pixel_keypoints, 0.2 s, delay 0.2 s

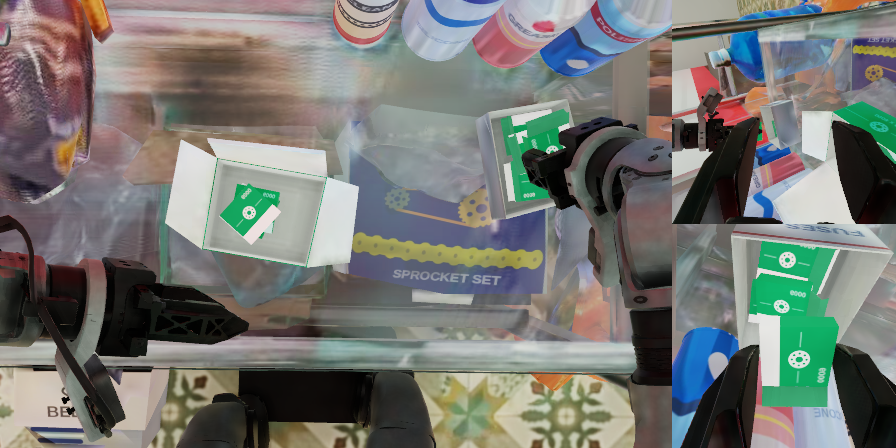R 178 -60 623, -15 -24 96, -94 34 -6, 38. L -86 69 571, 83 14 53, -51 -17 84, 43. Camera 699, 5 -1 -100

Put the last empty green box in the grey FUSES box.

R796416526754373522700395524 L223616500372621497401652504
